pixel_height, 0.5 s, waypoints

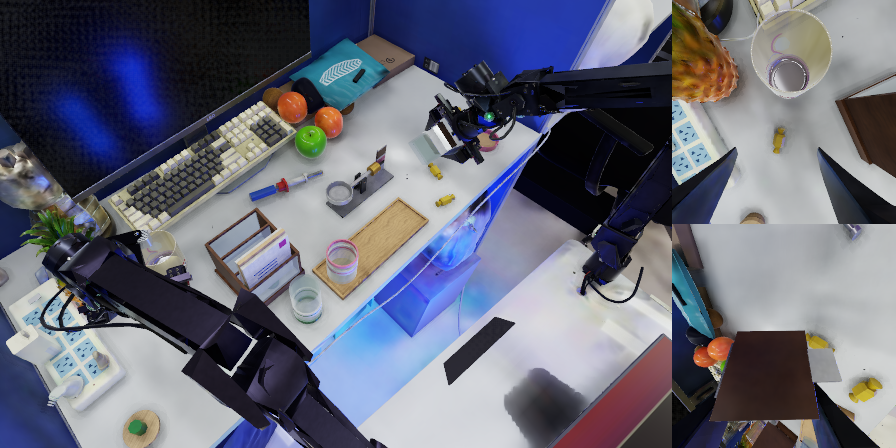R 227 668 683, -40 83 39, 57 56 -61, 62. L -326 674 304, -14 93 34, 94 2 33, 87. Camera 766, 0 83 56, 100 0 0

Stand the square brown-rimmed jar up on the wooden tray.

R436151113531464487459 L150309088499515498460
